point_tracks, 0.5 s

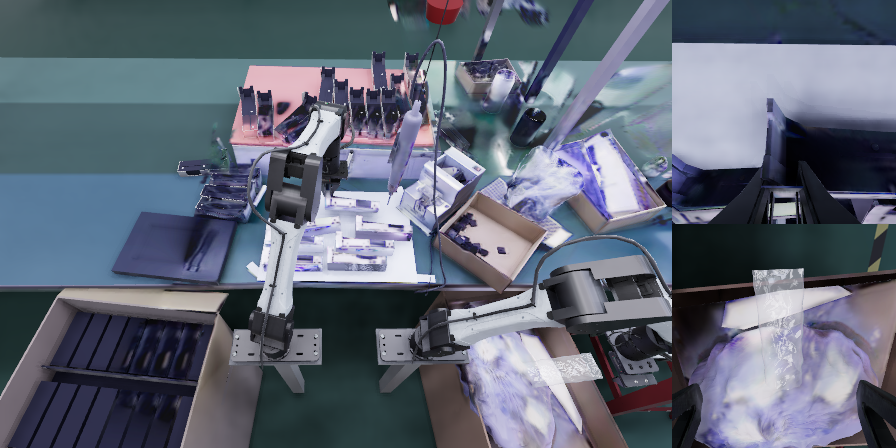R 635 308 804, 11 53 84, 9 84 -54, 98. L -23 -92 972, -3 64 77, 100 2 3, 17. Camera 843, 1 -54 -84
0: (639.8, 343.4, 0.703)
1: (594.8, 330.5, 0.836)
2: (620.7, 383.0, 0.772)
10: (328.7, 158.2, 0.880)
11: (334.6, 191.8, 0.972)
12: (321.4, 191.5, 0.971)

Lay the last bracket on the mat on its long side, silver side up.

0: (639.8, 343.4, 0.703)
1: (594.8, 330.4, 0.836)
2: (620.7, 383.0, 0.772)
10: (326.9, 159.7, 0.883)
11: (331.5, 194.5, 0.971)
12: (323.2, 194.8, 0.970)
